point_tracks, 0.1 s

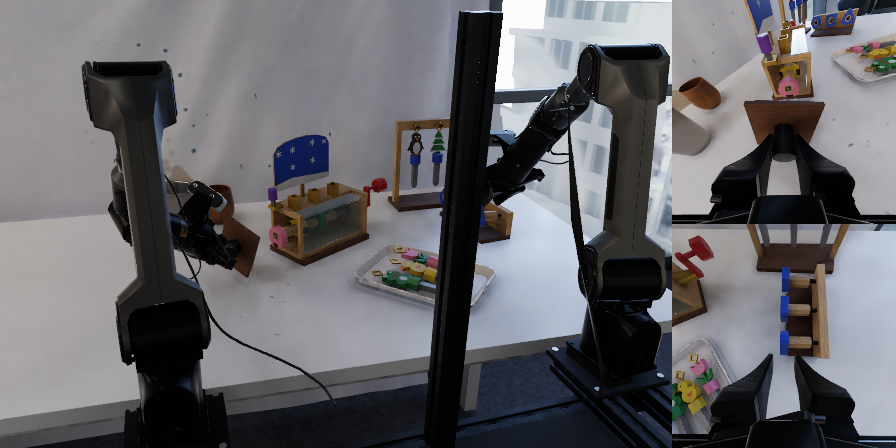R 325 -54 1186, -27 61 75, 93 -5 37, 27. L -203 44 1047, 44 24 86, 73 47 -50, 26. Camera 528, 0 -92 -40
0: (521.1, 158.2, 1.096)
1: (482.3, 198.4, 1.177)
2: (500.6, 197.6, 1.194)
10: (181.8, 233.5, 0.944)
11: (233.9, 254.1, 1.036)
12: (218.3, 242.0, 1.059)

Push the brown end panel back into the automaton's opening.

0: (521.0, 158.2, 1.096)
1: (482.1, 198.4, 1.177)
2: (500.6, 197.7, 1.195)
10: (190.4, 237.3, 0.989)
11: (246.2, 247.0, 1.073)
12: (240.0, 243.4, 1.086)
